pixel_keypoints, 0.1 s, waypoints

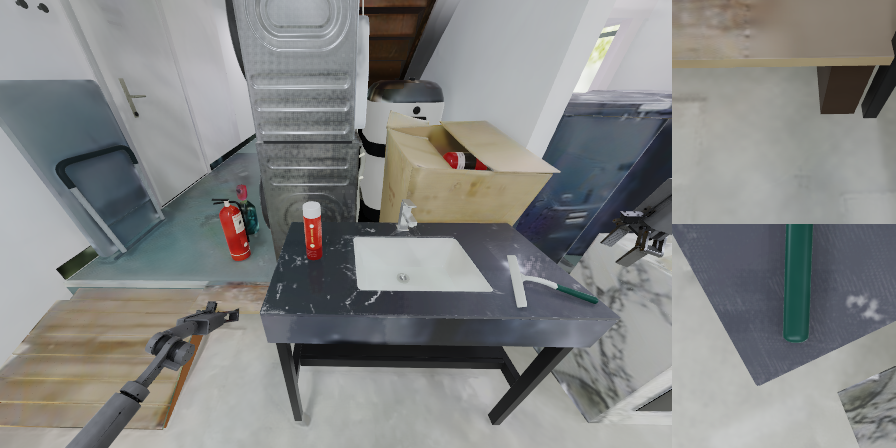R 727 79 600, -17 79 59, 47 -47 75, 81. L -414 330 863, 3 14 99, 100 1 -4, 81. Base. Camera 560, 0 -85 -53

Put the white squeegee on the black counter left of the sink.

R820490500784562500767530500 L373643500 B513508500
